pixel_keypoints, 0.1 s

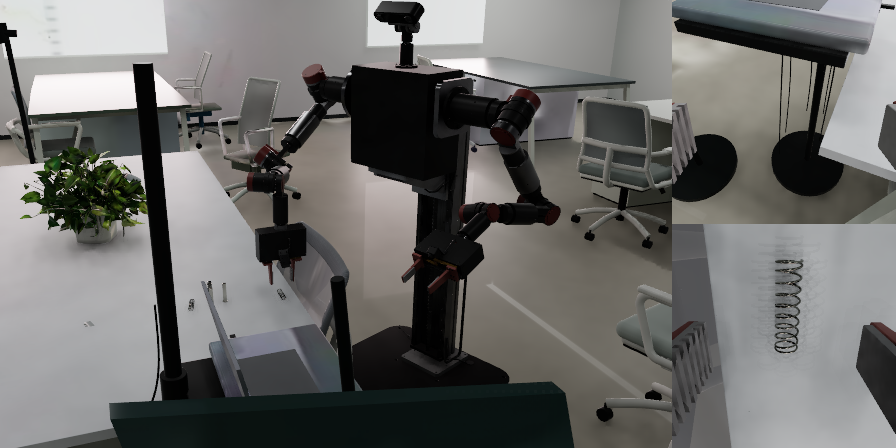R -160 158 1921, -2 92 38, -93 13 -34, 56. L 194 135 1521, -68 56 -47, -69 -26 68, 70. Base. Camera 868, 0 -94 -34

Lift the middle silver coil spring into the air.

R445526501454579498438583503 L613542500 B500500500
